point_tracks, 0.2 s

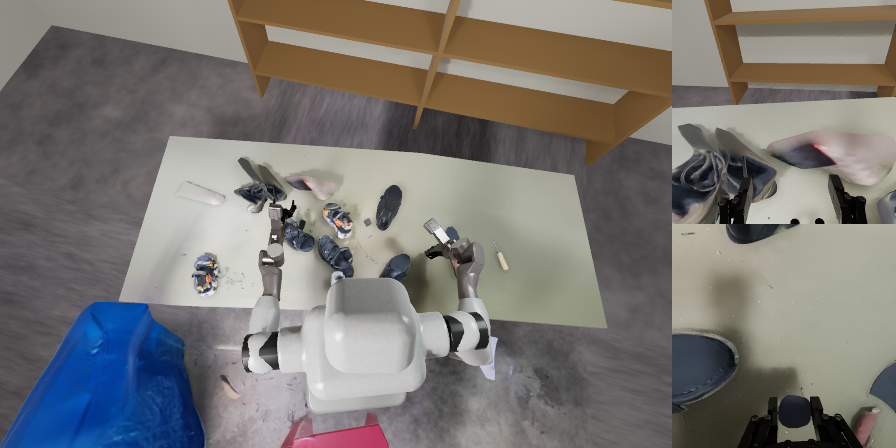R 403 113 1381, -19 7 98, 82 -53 20, 30. L -219 -90 1360, 6 -80 59, 100 7 0, 70. Camera 1435, -2 -35 -94
0: (445.2, 250.8, 1.264)
1: (426.0, 253.7, 1.376)
2: (434.9, 247.3, 1.386)
10: (279.2, 225.5, 1.289)
11: (294.5, 203.3, 1.360)
12: (273.1, 201.7, 1.360)

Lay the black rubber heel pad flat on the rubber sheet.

0: (449.4, 247.4, 1.274)
1: (430.8, 250.0, 1.388)
2: (438.6, 244.6, 1.396)
